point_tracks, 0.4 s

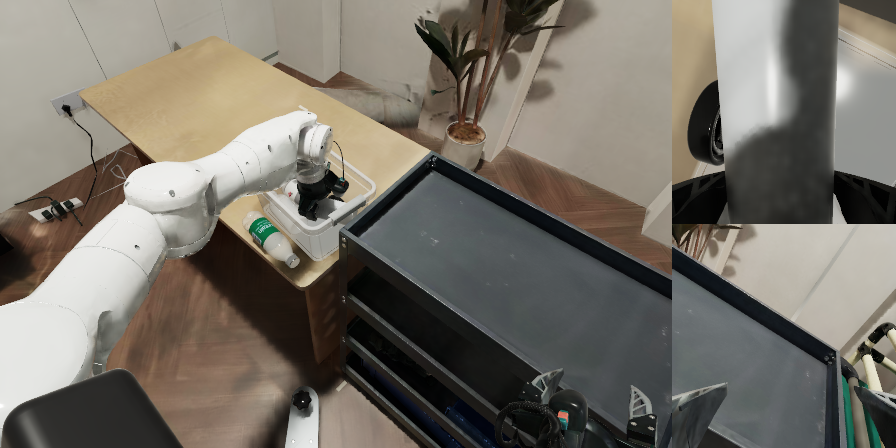R 334 216 531, 62 -37 69, 75 1 -67, 75. L -44 -43 1011, 7 49 87, -36 83 -44, 54. Camera 816, -1 -64 -77
0: (572.8, 461.8, 0.448)
1: (553.3, 380.6, 0.563)
2: (638.8, 401.5, 0.499)
10: (312.4, 178.0, 0.907)
11: (312.7, 218.8, 0.995)
12: (323.9, 194.7, 1.027)

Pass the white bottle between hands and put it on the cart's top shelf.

0: (516.0, 403.5, 0.534)
1: (501.2, 330.4, 0.641)
2: (557.1, 319.1, 0.567)
10: (308.9, 130.1, 0.808)
11: (311.3, 177.2, 0.901)
12: (321.5, 156.6, 0.926)
